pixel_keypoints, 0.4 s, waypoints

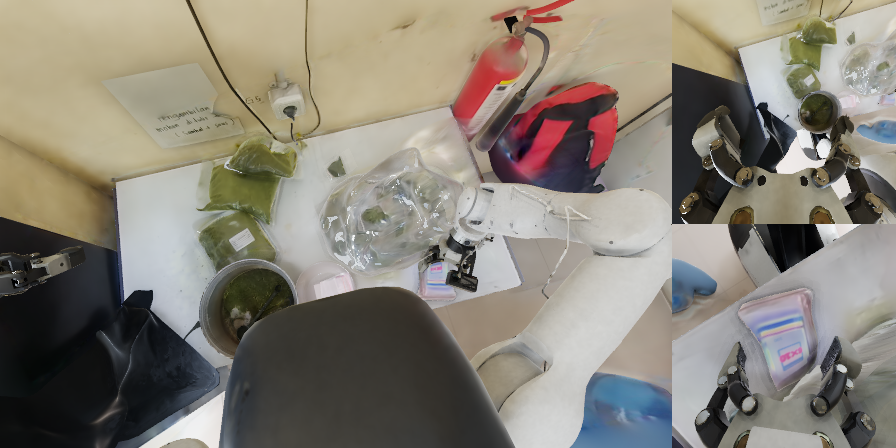R 285 140 924, -23 75 63, -95 -30 0, 109. L -402 37 442, 1 -31 95, 100 0 -1, 120. Camera 951, 0 -27 -96

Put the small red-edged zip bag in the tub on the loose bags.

R621531511621586510581566510
